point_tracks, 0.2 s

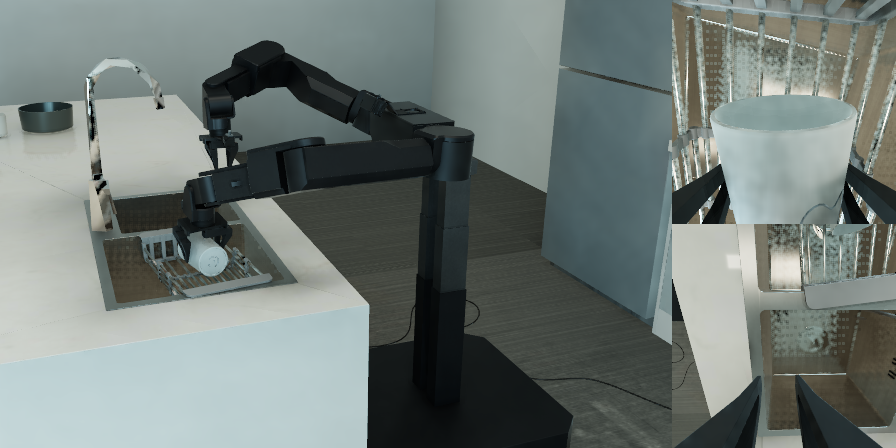R -296 -143 2068, 3 96 28, -93 13 -33, 29. L -319 72 1891, -8 87 48, 85 -20 49, 79. Base. Camera 706, 0 -94 -34
0: (219.7, 123.6, 2.035)
1: (232.1, 168.3, 2.076)
2: (213.7, 170.3, 2.060)
10: (202.5, 209.8, 1.833)
11: (221.7, 249.6, 1.915)
12: (183.1, 258.5, 1.867)
base: (0.000, 0.000, 0.000)

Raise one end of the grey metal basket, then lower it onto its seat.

0: (219.5, 129.5, 2.015)
1: (232.5, 174.3, 2.058)
2: (213.9, 176.6, 2.041)
10: (203.8, 210.1, 1.804)
11: (220.5, 250.7, 1.884)
12: (186.1, 258.9, 1.840)
base: (0.000, 0.000, -0.001)
